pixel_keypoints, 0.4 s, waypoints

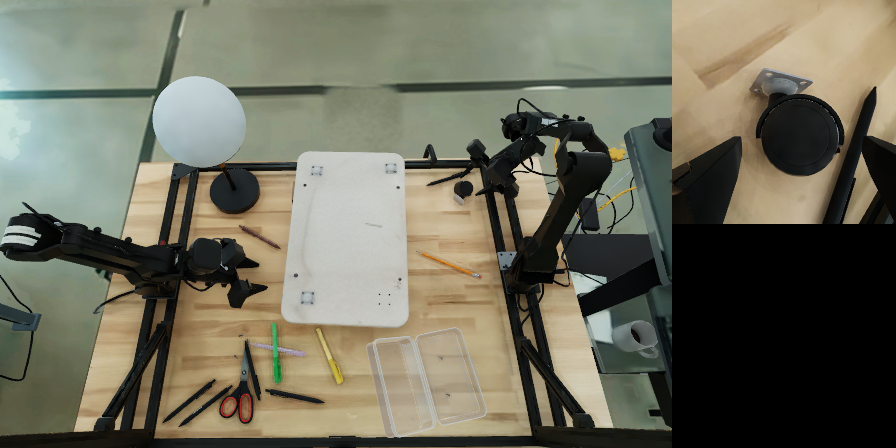R 384 -114 1136, -61 50 61, -67 -74 -7, 62. L -202 136 1040, 79 18 59, -38 -61 69, 80. Camera 1023, -1 -44 -90

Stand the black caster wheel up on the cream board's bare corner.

R665409511638460509621431510
